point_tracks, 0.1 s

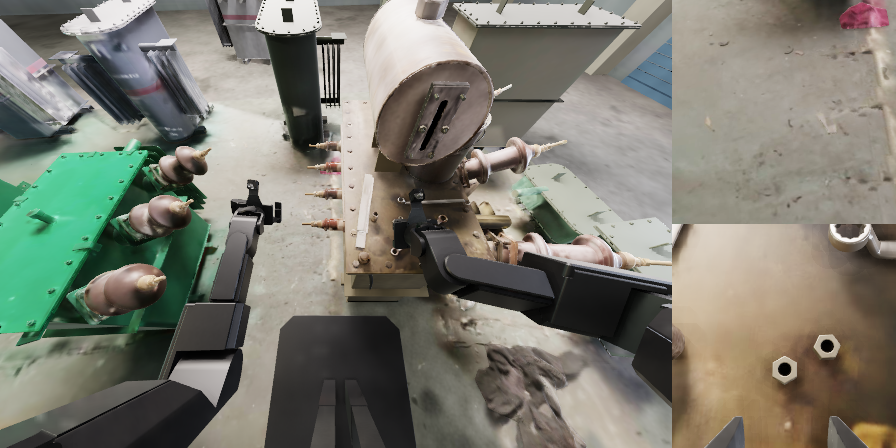R 183 7 528, -5 -20 98, 100 -7 4, 32. L -253 -67 643, -12 -44 89, 99 6 16, 99. Base. Camera 497, 1 -51 -86
0: (422.5, 238.2, 0.411)
1: (391.8, 227.3, 0.527)
2: (410.1, 226.0, 0.529)
10: (252.1, 218.9, 0.537)
11: (279.9, 205.7, 0.653)
12: (243.5, 203.0, 0.634)
base: (0.000, 0.000, 0.000)

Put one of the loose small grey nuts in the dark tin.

0: (422.8, 237.2, 0.411)
1: (392.1, 226.2, 0.527)
2: (410.6, 225.0, 0.529)
base: (0.000, 0.000, -0.001)
